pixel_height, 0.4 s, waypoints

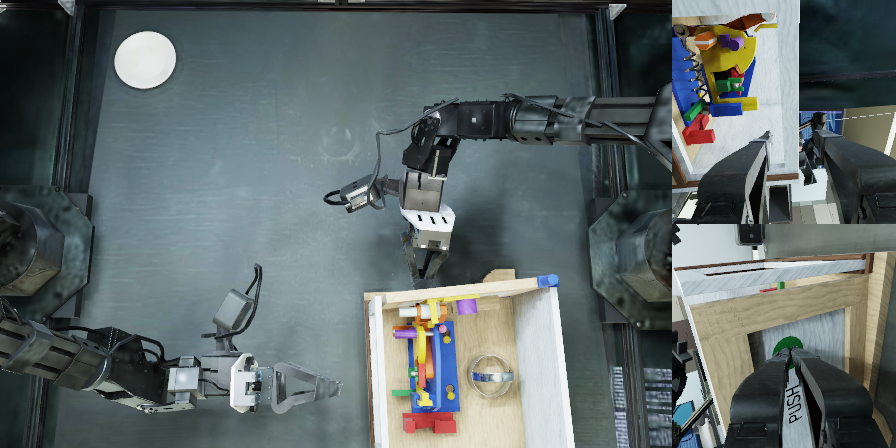R 110 747 69, -11 48 -87, 4 87 48, 0. L -5 701 -54, 100 -4 3, -4 -100 1, 31. Camera 857, 0 98 20, 100 0 0

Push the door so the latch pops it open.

R420299108499495499500 L332387156500500500501
